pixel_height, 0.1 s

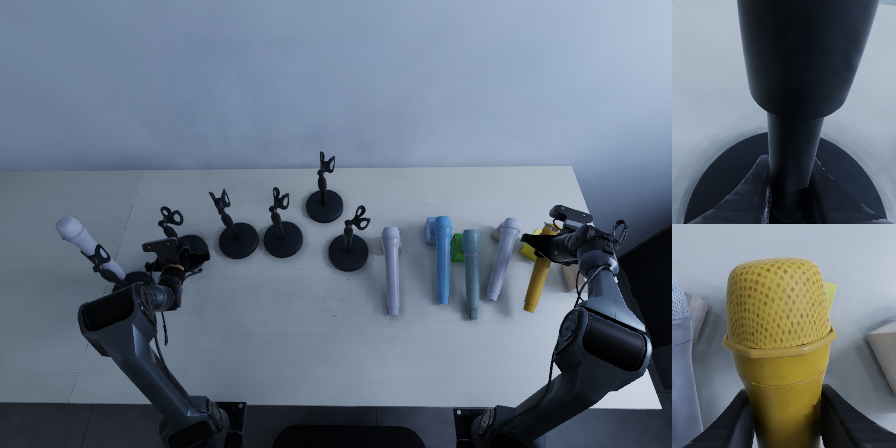R 505 866 391, 12 94 33, 91 3 -40, 36. L -458 925 447, -17 50 85, 98 0 20, 16. Camera 967, -3 87 48, 100 3 0

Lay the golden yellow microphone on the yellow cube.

R547252101500500500464 L183247040499500500484
